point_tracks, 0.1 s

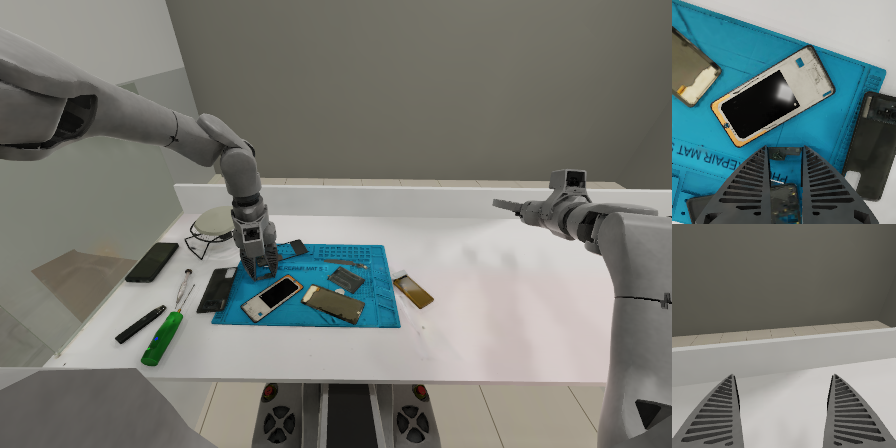R 512 -53 753, 19 -18 97, 98 12 -17, 119. L -201 138 756, 0 80 60, -96 16 -22, 43. Base. Camera 581, 0 -81 -59
0: (544.4, 210.8, 0.637)
1: (493.4, 202.4, 0.765)
2: (548.0, 207.8, 0.742)
10: (256.5, 240.6, 0.684)
11: (252.3, 275.9, 0.749)
12: (275.2, 271.3, 0.763)
base: (0.000, 0.000, 0.000)

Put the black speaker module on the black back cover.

0: (544.3, 210.8, 0.638)
1: (493.4, 202.4, 0.765)
2: (548.0, 207.8, 0.742)
10: (256.4, 239.6, 0.683)
11: (252.7, 274.9, 0.748)
12: (274.6, 270.6, 0.762)
base: (0.000, 0.000, -0.001)
